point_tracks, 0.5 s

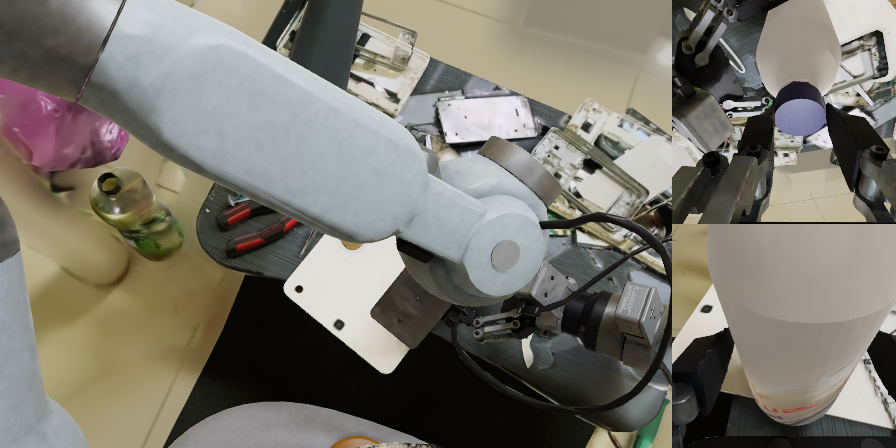R 140 62 872, -81 -24 53, 43 -86 27, 74. L 141 29 748, 19 8 98, -74 -64 20, 31. Camera 1235, 0 -31 -95
0: (545.0, 303.7, 0.808)
1: (435.1, 308.8, 0.859)
2: (465.0, 241.2, 0.885)
10: (468.9, 246.1, 0.631)
11: (451.5, 235.9, 0.753)
12: (489.1, 267.1, 0.743)

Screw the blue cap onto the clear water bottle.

0: (543.5, 304.1, 0.807)
1: (436.2, 303.4, 0.860)
2: (460.4, 247.7, 0.881)
10: (450.8, 222.2, 0.641)
11: (463.9, 237.4, 0.757)
12: (469.1, 266.1, 0.747)
